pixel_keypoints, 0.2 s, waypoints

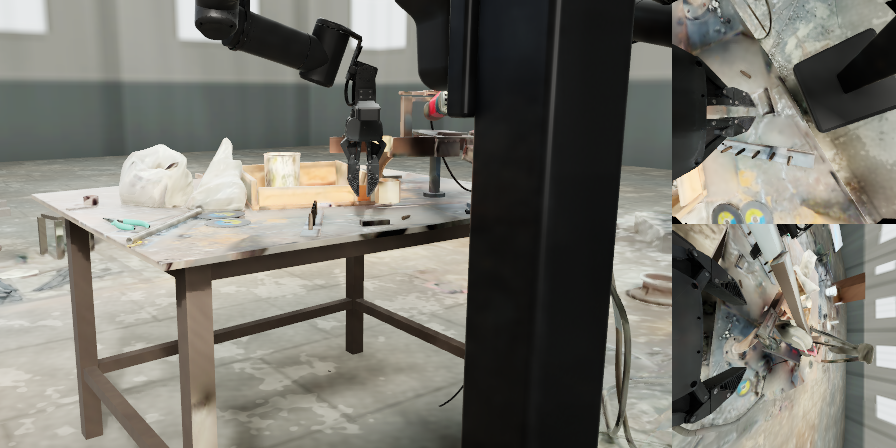R 401 -264 1519, -54 42 73, 76 -13 64, 108. L 58 -72 1424, 0 97 24, -100 1 -4, 19. Camera 277, 0 -98 -19

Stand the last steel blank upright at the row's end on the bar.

L539367506530448513548449510
